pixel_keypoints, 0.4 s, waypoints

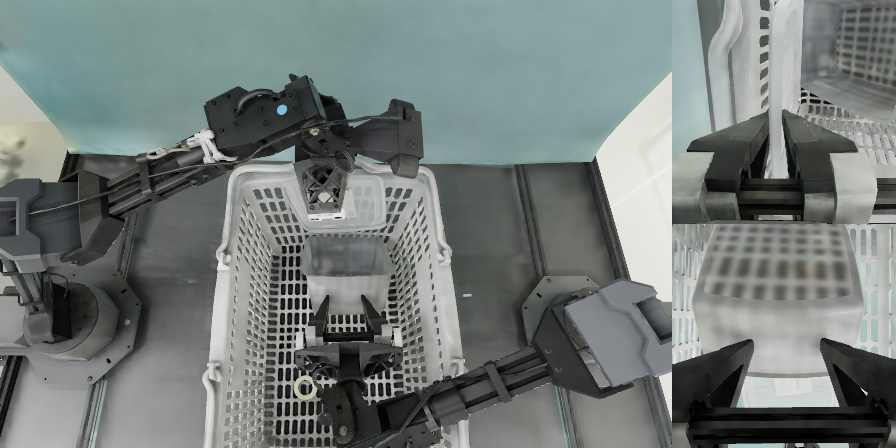R 16 130 670, -2 -62 78, -100 3 -1, 47. L -8 -63 614, 10 24 97, 3 97 -24, 4. Camera 840, 2 -40 -92

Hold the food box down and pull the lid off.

R514725502529636518491637518 L480380472495442478494423476
